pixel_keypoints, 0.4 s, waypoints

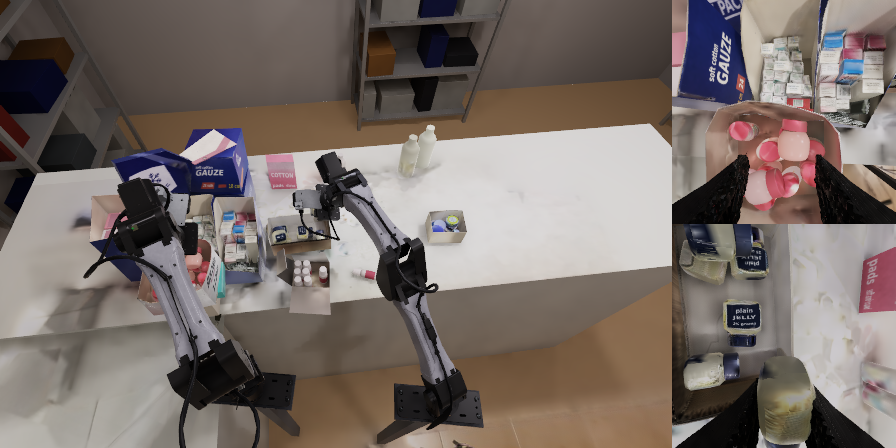R -54 -40 1069, -38 24 89, -7 -97 23, 28. L -350 38 799, -20 10 97, 98 1 20, 49. Camera 967, 1 -57 -82

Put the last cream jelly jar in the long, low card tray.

R495464503479486504479477498 L331519502359523501330523502
